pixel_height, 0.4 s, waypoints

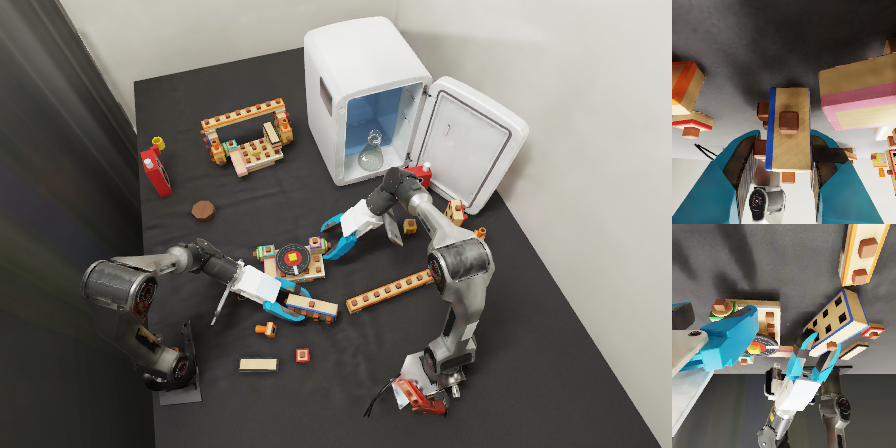R -10 967 511, -49 87 -8, 16 0 -99, 68. L -74 987 337, 74 65 -19, 26 0 97, 41. Camera 1030, 1 86 51, 100 -1 0

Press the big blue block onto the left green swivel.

R327243064500500500501 L289278128556528510459
